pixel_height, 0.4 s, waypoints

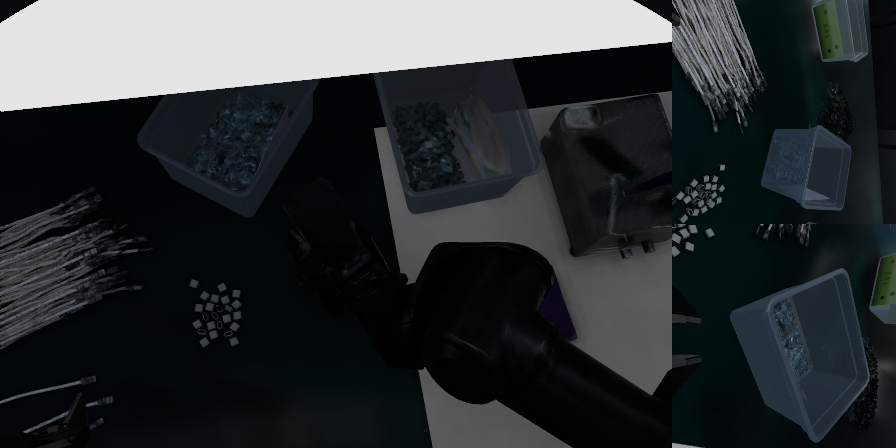R -30 787 239, -40 70 60, 81 -4 58, 23. L -311 743 67, 11 55 83, 99 1 -14, 107. Camera 920, 0 95 31, 100 0 0

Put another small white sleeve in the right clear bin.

R234349045505518508501
